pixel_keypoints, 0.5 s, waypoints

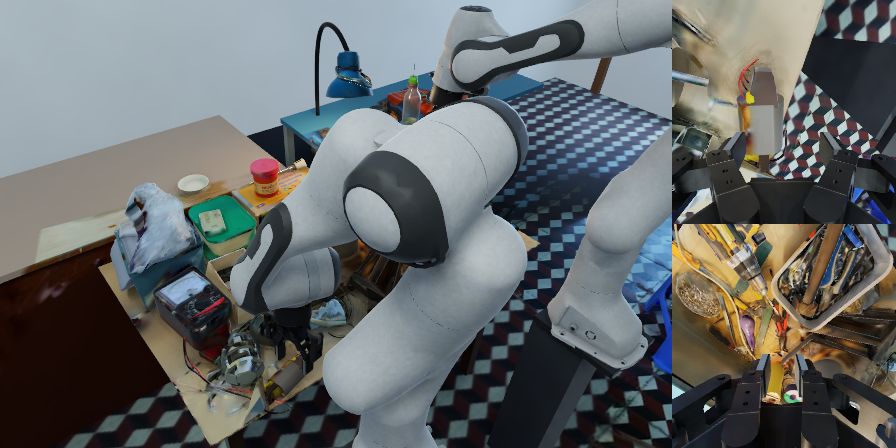R 243 -212 1261, -17 76 63, -17 61 -77, 23. L -87 280 1011, -1 91 41, 80 26 -54, 63. Camera 931, 0 -79 -62

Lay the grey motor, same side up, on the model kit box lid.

R609313500594371500594383500 L453624509470710507437684510
